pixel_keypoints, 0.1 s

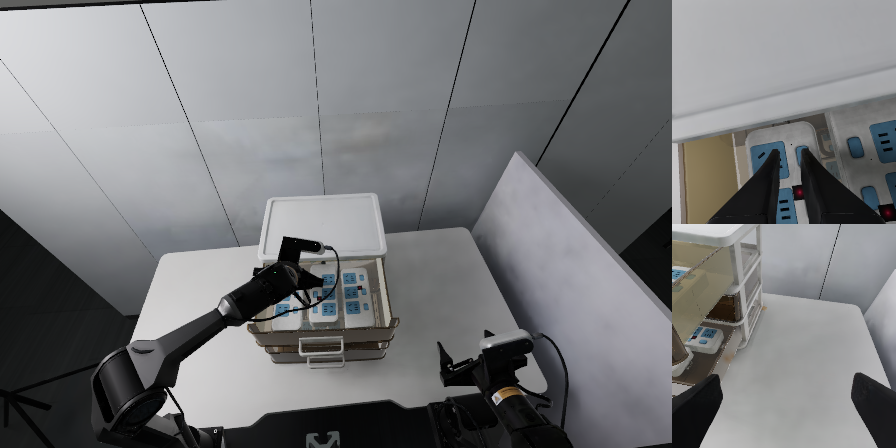R 271 250 646, -12 -34 93, 97 -22 4, 100. L -110 130 782, -1 10 99, 99 17 -1, 15. Camera 920, -3 -67 -74

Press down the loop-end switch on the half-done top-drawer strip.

R662747500 L452586519463583516453581515
